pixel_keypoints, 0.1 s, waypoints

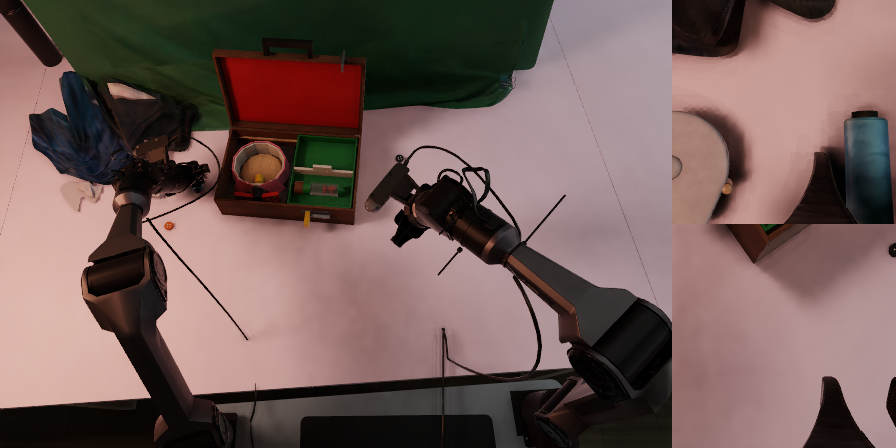R 144 -22 823, -2 0 100, 64 -77 1, 33. L -331 -106 1023, 14 -12 98, 94 -31 -17, 44. Camera 903, -2 -42 -91

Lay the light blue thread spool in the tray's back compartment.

R632497471600513474621490476 L330429492371419492343432494
